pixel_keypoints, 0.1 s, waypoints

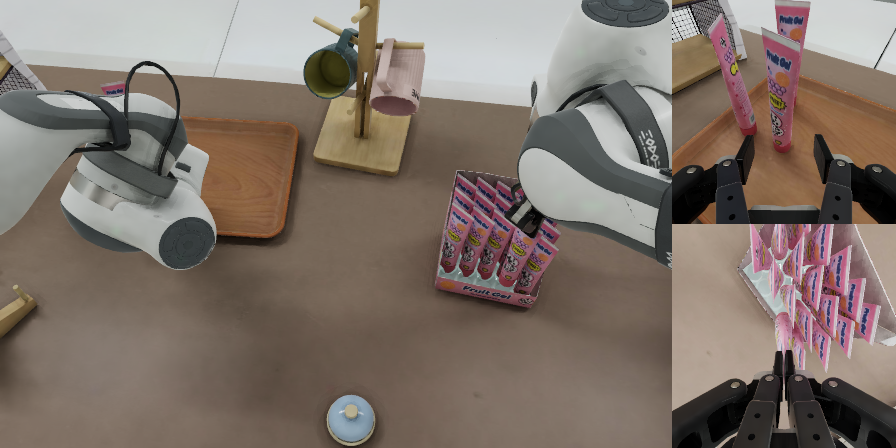R 258 4 800, 3 55 83, 74 -57 35, 4. L -320 -94 1007, -42 -34 84, 88 -39 27, 57. Camera 851, -1 -57 -82

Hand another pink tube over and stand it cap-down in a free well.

R717424511688514511697501509 L318439521331397520284424520
